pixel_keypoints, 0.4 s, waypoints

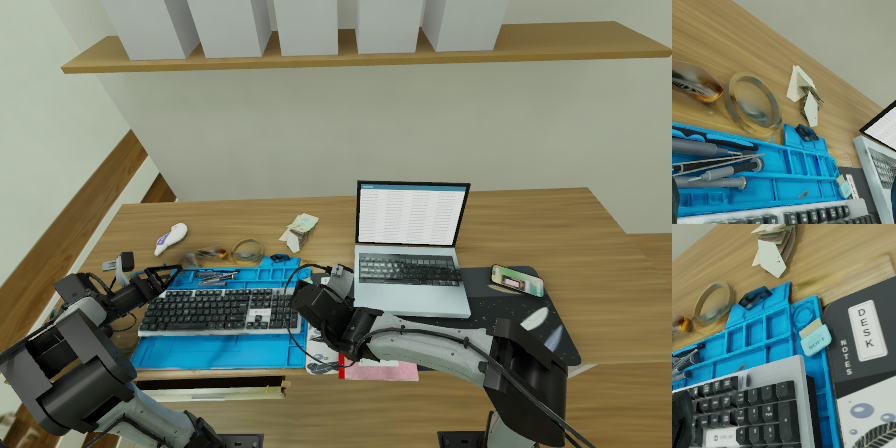R -48 166 735, -28 -21 93, 86 38 35, 98. L -430 130 776, 53 -41 74, 65 -36 -67, 98. Camera 806, -2 -66 -75

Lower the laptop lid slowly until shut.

R513614509478603529526616497 L341563554394530530378532536
